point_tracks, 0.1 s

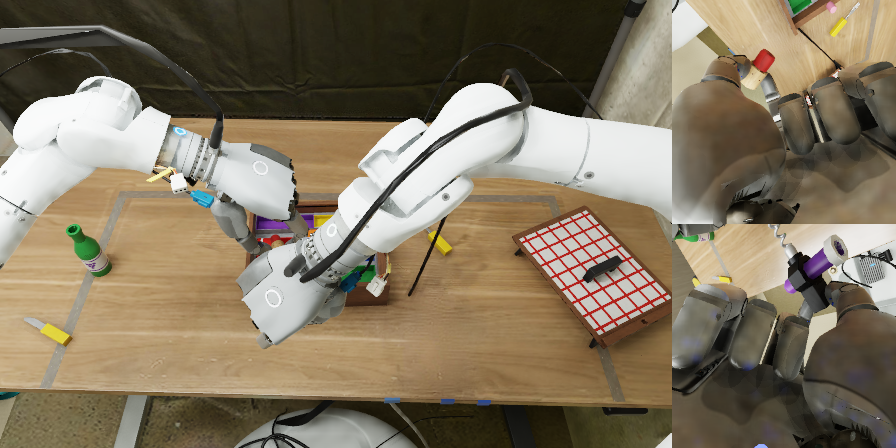R -50 125 629, 1 21 98, 97 -24 4, 12, tips -59 -154 224, -57 -175 225, -31 -147 129, -10 -149 125, 9 -156 118. L -83 36 696, 6 59 81, 96 -25 12, 13, tips -47 154 215, -48 180 218, -20 149 122, 1 151 118, 20 157 110. Camera 889, 0 -59 -80
0: (286.9, 320.5, 0.511)
1: (284.5, 325.0, 0.628)
2: (309.1, 318.8, 0.629)
3: (-0.059, -0.154, 0.224)
4: (-0.057, -0.175, 0.225)
5: (-0.031, -0.147, 0.129)
6: (-0.010, -0.149, 0.125)
7: (0.009, -0.156, 0.118)
10: (262.5, 195.6, 0.599)
11: (288.9, 246.1, 0.698)
12: (265.9, 252.2, 0.694)
13: (-0.047, 0.154, 0.215)
14: (-0.048, 0.180, 0.218)
15: (-0.020, 0.149, 0.122)
16: (0.001, 0.151, 0.118)
17: (0.020, 0.157, 0.110)

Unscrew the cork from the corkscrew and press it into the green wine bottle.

0: (294.8, 300.1, 0.517)
1: (290.5, 315.9, 0.630)
2: (306.0, 313.5, 0.632)
5: (-0.031, -0.147, 0.130)
7: (0.009, -0.156, 0.117)
10: (248.9, 191.3, 0.607)
11: (276.5, 242.6, 0.704)
12: (263.2, 247.2, 0.702)
13: (-0.047, 0.153, 0.215)
14: (-0.048, 0.179, 0.218)
15: (-0.020, 0.150, 0.122)
